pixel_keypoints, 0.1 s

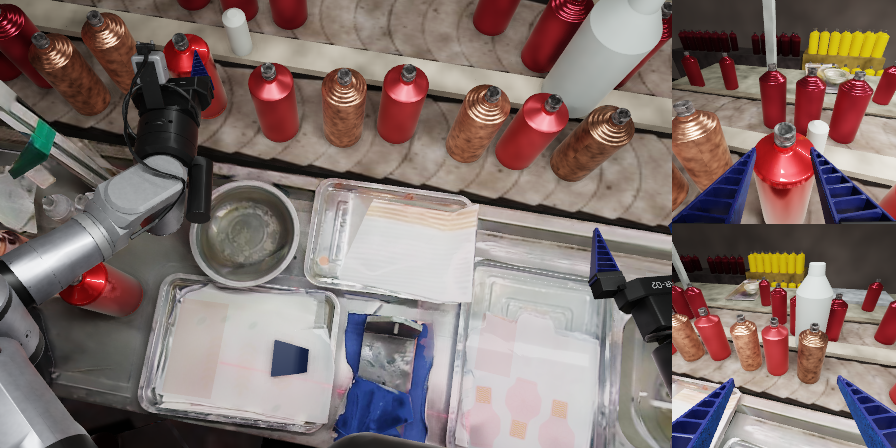R 407 10 689, -8 -85 52, 100 -8 3, 103. L -265 -282 856, -6 -89 45, 100 -7 1, 56. Camera 981, 0 -29 -96

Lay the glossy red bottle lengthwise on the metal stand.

L339317514364234512324237512
